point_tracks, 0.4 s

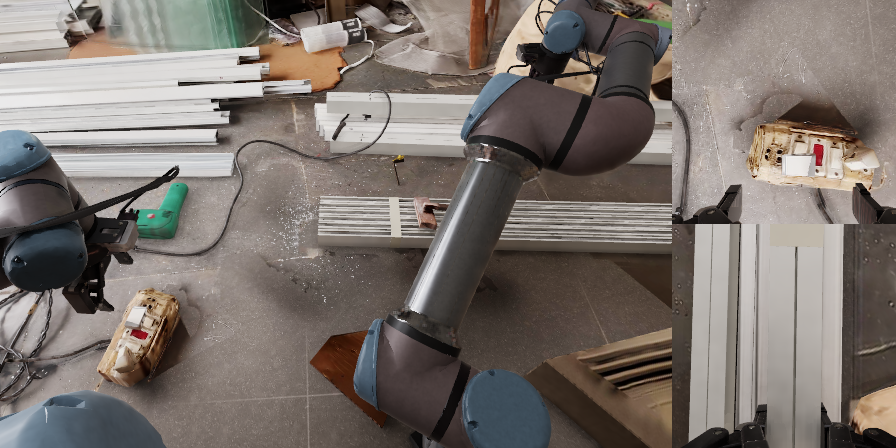R 524 -317 1153, 0 61 79, 3 -79 61, 40. L -378 107 744, 0 61 80, -6 79 -60, 87. Camera 819, 0 -61 -79
0: (549.4, 65.3, 1.057)
1: (534.4, 112.9, 1.134)
2: (528.9, 98.7, 1.171)
10: (84.6, 246.8, 0.649)
11: (105.1, 314.4, 0.712)
12: (128.2, 259.7, 0.776)

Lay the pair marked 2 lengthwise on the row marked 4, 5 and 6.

0: (547.3, 70.1, 1.069)
1: (530.7, 112.0, 1.158)
2: (528.9, 107.4, 1.170)
